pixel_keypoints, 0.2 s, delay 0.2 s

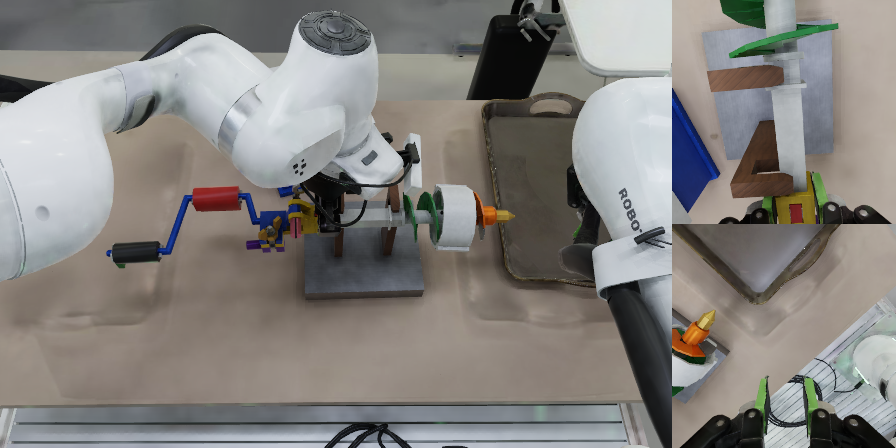R 307 14 670, -2 51 86, 71 61 -35, 31. L -15 -8 824, -4 50 87, 6 87 -49, 31. Camera 858, 2 -51 -86

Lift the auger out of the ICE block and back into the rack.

R808430500738496501779540499 L491405513490486521489468502
